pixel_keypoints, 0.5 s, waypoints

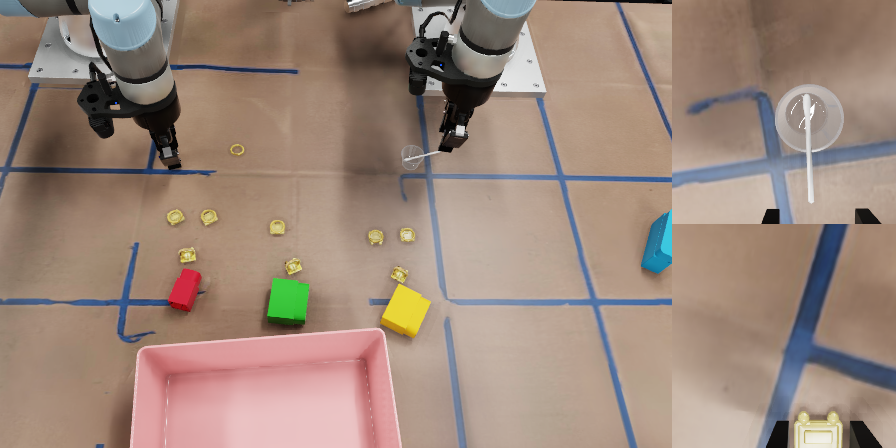R -285 -117 956, -5 49 87, -32 -84 45, 30. L 185 -144 921, -8 49 87, 14 -86 50, 36. Camera 804, 6 -49 -87

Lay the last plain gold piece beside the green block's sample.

R321329496339410500336387492 L630296500610355499609389501
